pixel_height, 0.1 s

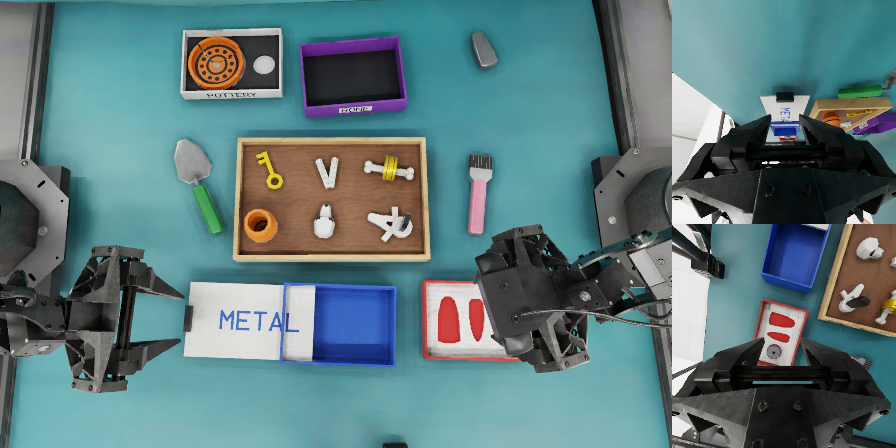R 187 586 14, -40 90 -15, -23 6 97, 62. L -206 587 1, 50 87 -3, 4 1 100, 47. Camera 673, 0 98 20, 100 0 0

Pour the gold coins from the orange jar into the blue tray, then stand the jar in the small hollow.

R467293097496507512499 L168319086500500500501
